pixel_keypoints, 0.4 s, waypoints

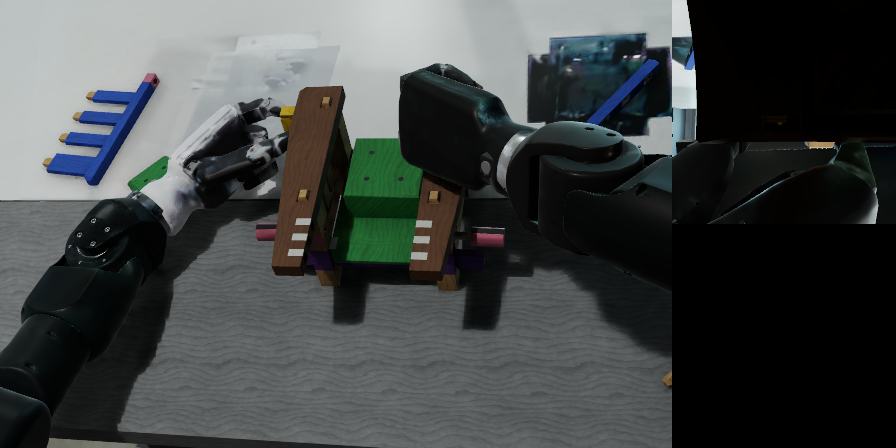R 109 -92 822, 25 -39 89, -96 -3 26, 42, tips 2 83 174, 5 147 186, -7 91 119, -28 92 121, -46 95 119. L -38 -94 894, 89 -17 -43, 13 -80 59, 11, tips 14 110 162, 16 146 169, 22 103 108, 41 105 108, 58 110 105. Camera 720, -19 -61 -77

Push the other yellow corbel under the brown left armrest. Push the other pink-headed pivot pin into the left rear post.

R601412500633347507611346493t500500500i500500500 L366391497470344495467366501t500499500i500500500
